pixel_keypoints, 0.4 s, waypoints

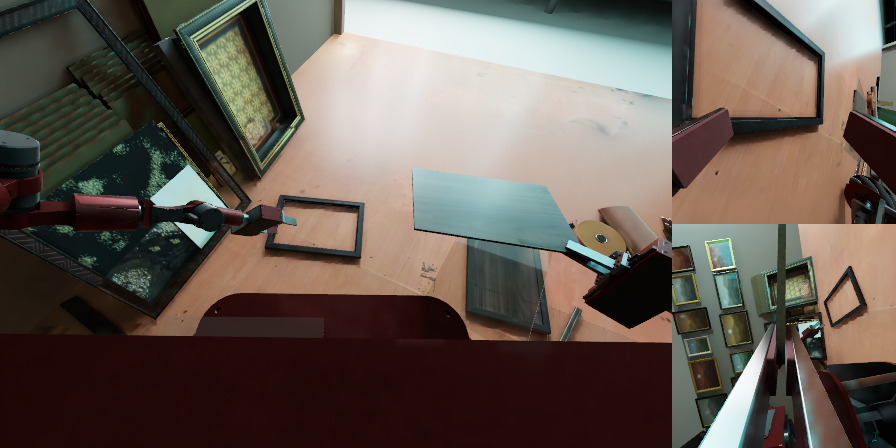R 446 49 518, -72 -52 46, -5 70 72, 5. L -178 8 925, 63 14 76, 76 -31 -57, 91. Base. Camera 908, 1 -56 -83

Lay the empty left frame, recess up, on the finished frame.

R813599500738533504731544496 L396486522435501547406501526 B500500500
